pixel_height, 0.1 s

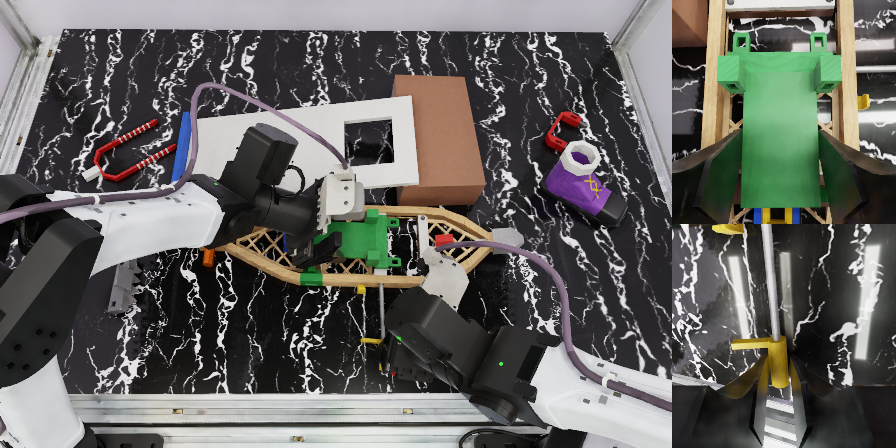R 83 702 152, -32 84 44, 93 37 -4, 16. L 15 683 319, 84 55 1, -2 4 -100, 58. Camera 724, 1 89 45, 100 -1 0

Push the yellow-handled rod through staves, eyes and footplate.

R385350027497504511495 L339236038503499501487
